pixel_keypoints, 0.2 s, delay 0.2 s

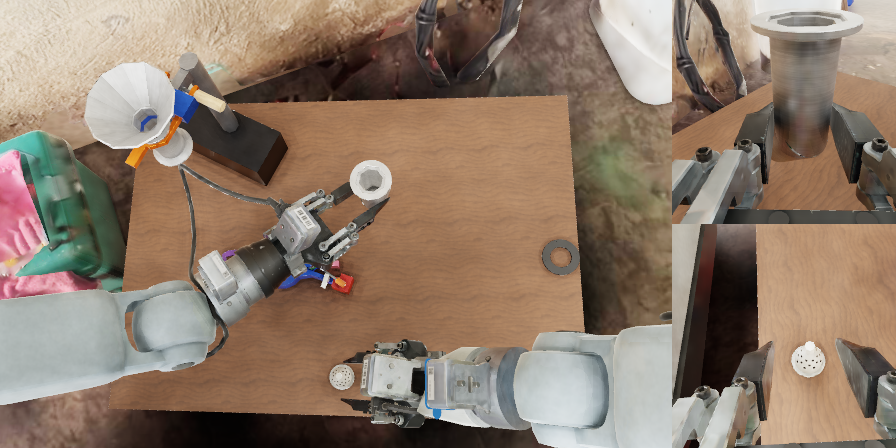R 16 190 773, -63 16 76, 7 -96 26, 43. L 49 -40 812, 81 -54 23, 59 76 -27, 34. Camera 967, -11 -26 -96

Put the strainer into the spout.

R578733525509753528511702519 L461531500548471502529436498
